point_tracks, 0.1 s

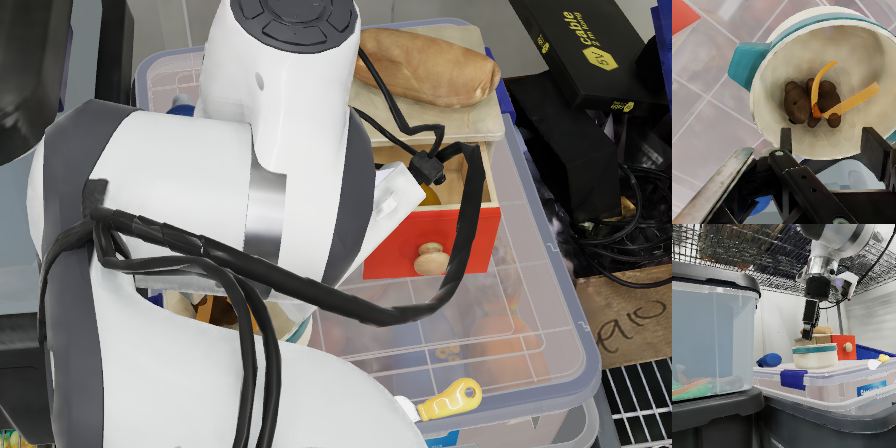R -92 30 853, -21 43 88, -63 63 -45, 51. Camera 1030, 0 -62 -79
0: (242.7, 194.9, 0.747)
1: (253.0, 233.0, 0.869)
2: (194.1, 288.9, 0.837)

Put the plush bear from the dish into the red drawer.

0: (243.8, 199.6, 0.746)
1: (258.2, 238.0, 0.867)
2: (200.2, 295.6, 0.836)
